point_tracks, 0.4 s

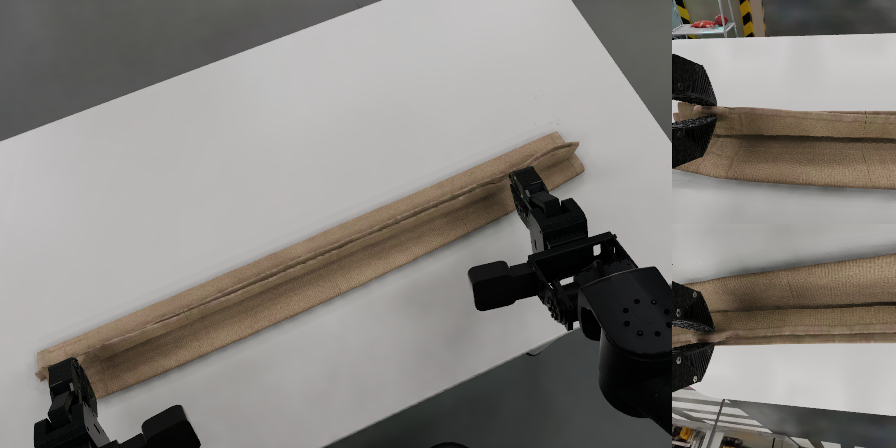R 249 -59 985, -15 -54 83, -25 -79 -56, 9. L -326 180 890, -33 -43 84, 26 81 52, 9. Camera 953, 0 -37 -93
0: (552.1, 228.5, 0.886)
1: (518.6, 189.6, 0.993)
2: (516.4, 172.1, 0.977)
10: (75.2, 435.2, 0.789)
11: (78.0, 377.9, 0.897)
12: (67.2, 361.2, 0.882)

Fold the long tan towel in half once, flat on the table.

0: (551.3, 224.5, 0.879)
1: (519.5, 194.6, 0.993)
2: (515.0, 167.4, 0.971)
10: (71.8, 431.3, 0.784)
11: (79.5, 382.3, 0.898)
12: (62.9, 356.1, 0.877)
